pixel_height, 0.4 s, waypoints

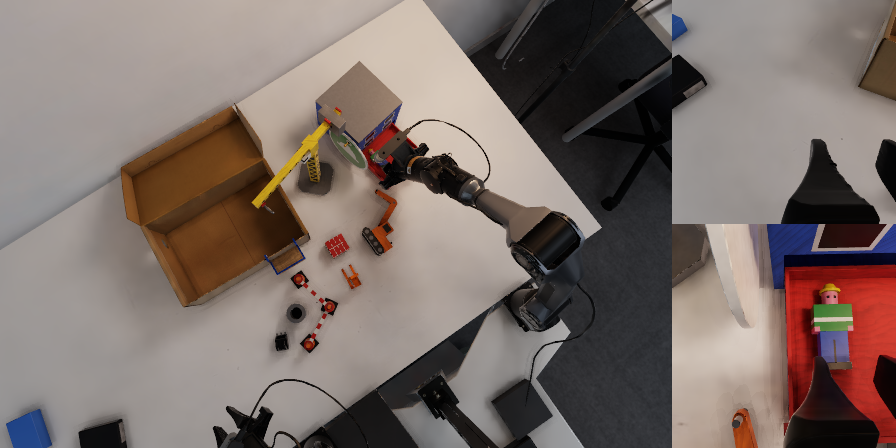R 136 1045 323, -33 87 36, 73 -1 69, 33. L -211 880 -240, -67 62 42, 54 2 84, 36. Camera 1088, 0 99 16, 100 0 0

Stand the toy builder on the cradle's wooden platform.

R385163024500499500499 L226422208500500500501
